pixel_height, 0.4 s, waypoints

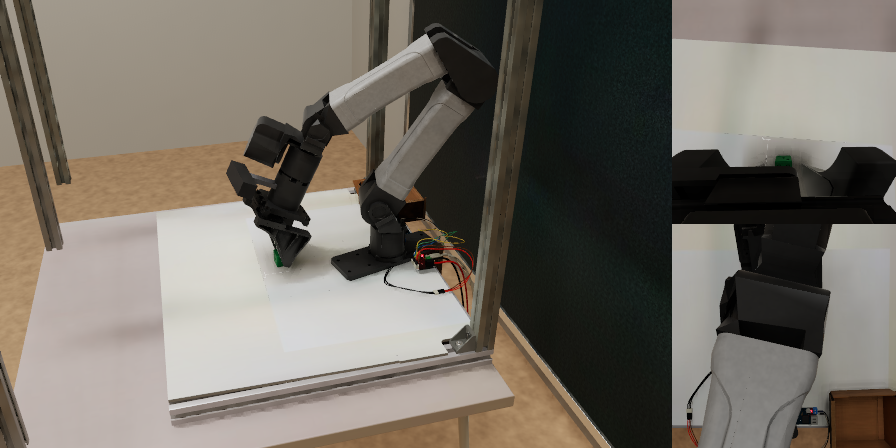R -96 634 1009, -43 89 -16, -34 0 94, 56. Camera 655, 0 50 87, 100 1 0

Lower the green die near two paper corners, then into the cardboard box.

R285257014500500500500
